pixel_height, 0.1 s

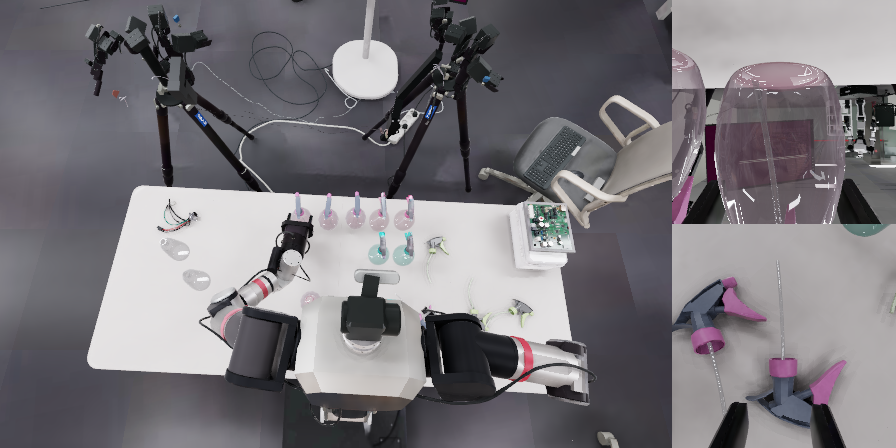R 336 1305 64, -30 86 42, 77 -4 63, 39. L -137 1279 466, 10 42 90, -99 -1 11, 70. Camera 1386, 0 95 32, 100 0 0

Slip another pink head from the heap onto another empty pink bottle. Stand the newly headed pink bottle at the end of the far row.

R430326082500500500499 L301216107500498499460
